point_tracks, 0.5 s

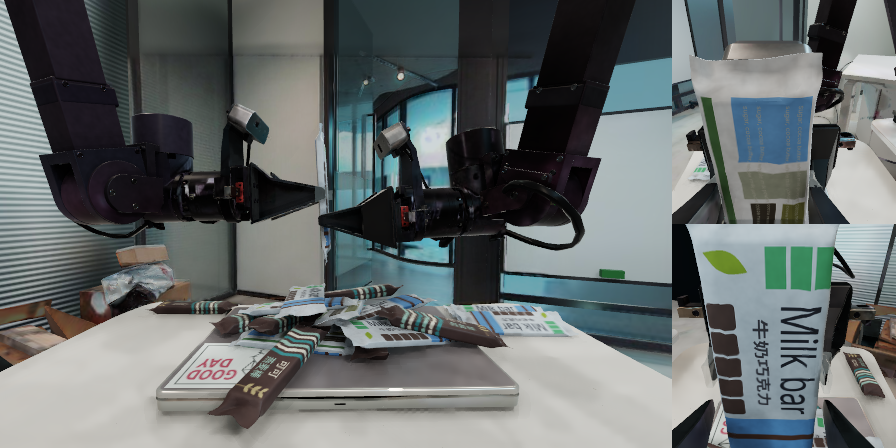R -5 -4 353, -100 6 -1, -1 -5 100, 61. L -22 -33 353, 100 -3 -1, -1 5 -100, 50. Camera 181, 0 -100 -5
0: (435.4, 214.3, 0.355)
1: (331.6, 221.5, 0.313)
2: (331.6, 219.1, 0.394)
10: (212.7, 198.4, 0.355)
11: (314.0, 194.3, 0.318)
12: (318.6, 196.6, 0.388)

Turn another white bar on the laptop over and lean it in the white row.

0: (435.3, 214.9, 0.355)
1: (331.3, 222.7, 0.314)
2: (332.0, 220.0, 0.395)
10: (212.8, 198.3, 0.355)
11: (315.7, 195.1, 0.340)
12: (317.4, 196.1, 0.367)
